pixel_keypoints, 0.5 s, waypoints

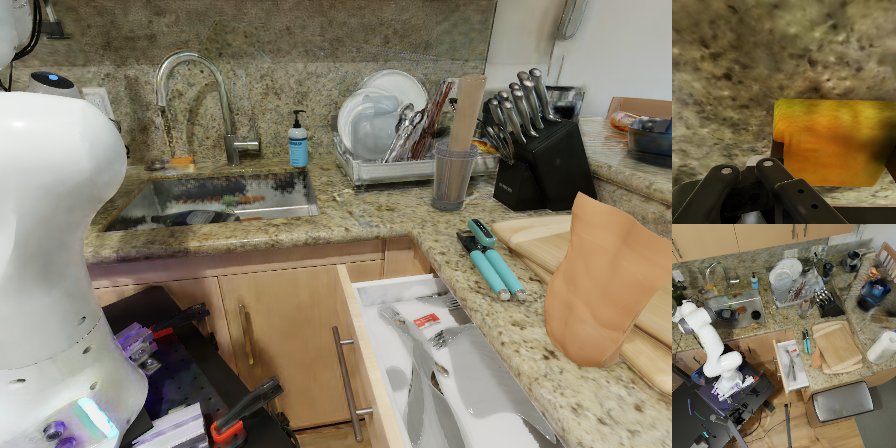R -733 -84 909, -43 63 65, -55 39 -74, 67. Camera 515, -1 -89 -46

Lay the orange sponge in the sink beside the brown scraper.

R228388464242436451221444483
